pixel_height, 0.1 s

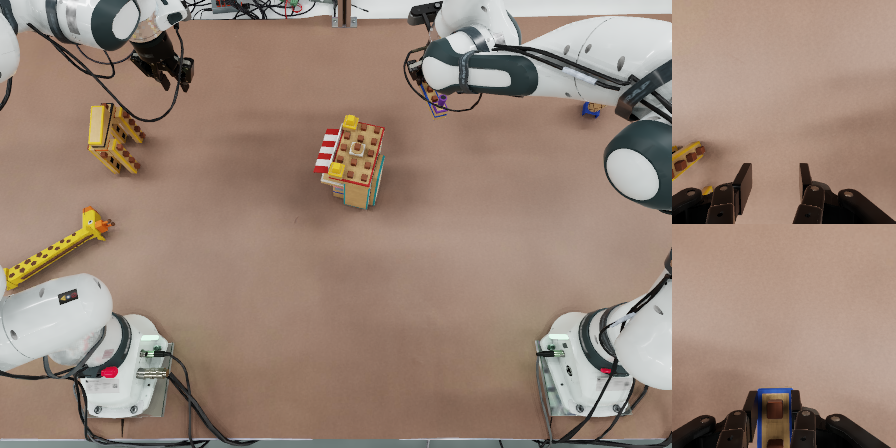R 216 884 724, -8 98 21, 96 2 26, 31. L -396 835 670, 0 100 -1, 98 0 -18, 44. Camera 1038, -1 94 35, 100 1 0

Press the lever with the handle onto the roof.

R421086174501483497469 L176086203500500500499
